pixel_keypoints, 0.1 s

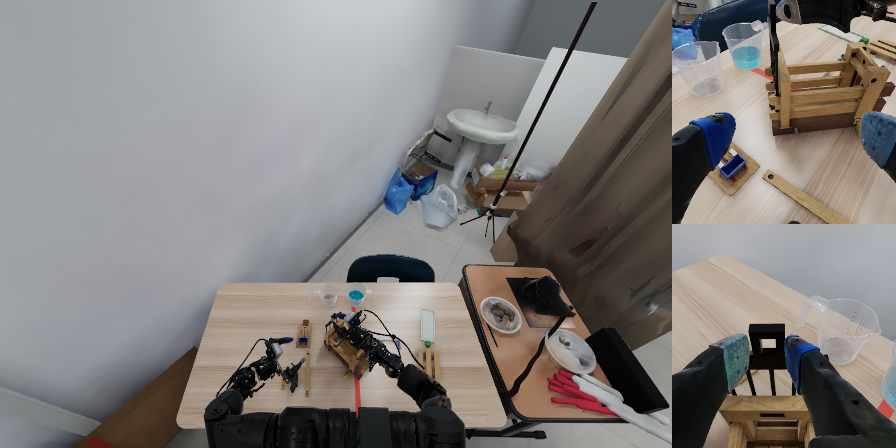R -3 360 1087, -70 -36 61, 71 -48 52, 22. L -137 448 1011, 79 -26 55, 58 58 -57, 79. Camera 1221, 1 -71 -71

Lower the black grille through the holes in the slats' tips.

R522667500497642505501637495 L431713500470706497454668503
